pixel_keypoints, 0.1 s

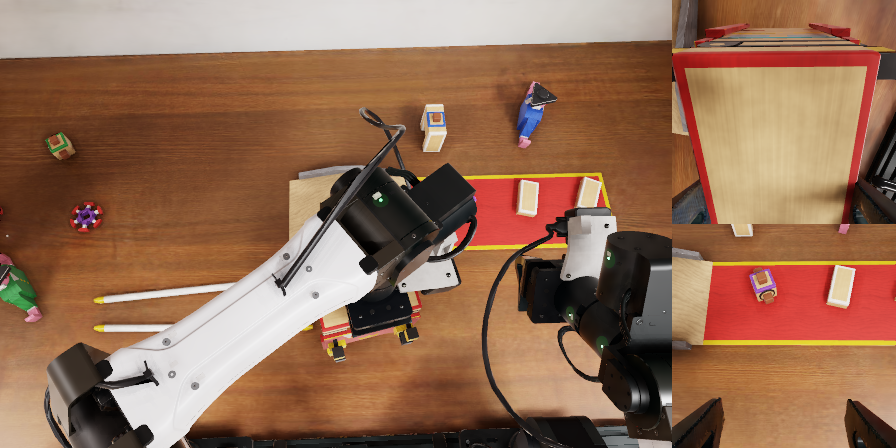R 268 51 614, -3 -34 94, 100 -3 2, 59. L 38 88 596, 0 37 93, 24 90 -35, 63. Camera 793, 0 -36 -93

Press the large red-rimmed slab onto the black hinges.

R756629500674560500739558500 L547564479539626498540575473
